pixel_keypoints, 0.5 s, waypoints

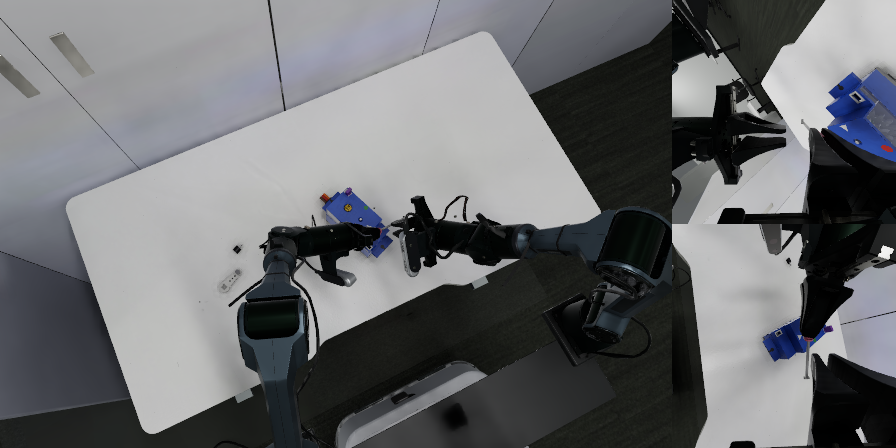R 130 8 1080, -60 -11 79, -23 -93 -30, 16. L 78 20 1105, 81 -10 58, -59 -9 80, 6. Camera 1229, 2 -26 -96

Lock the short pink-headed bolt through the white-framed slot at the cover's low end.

R630478491589485497591455504 L495506487534511494540516500
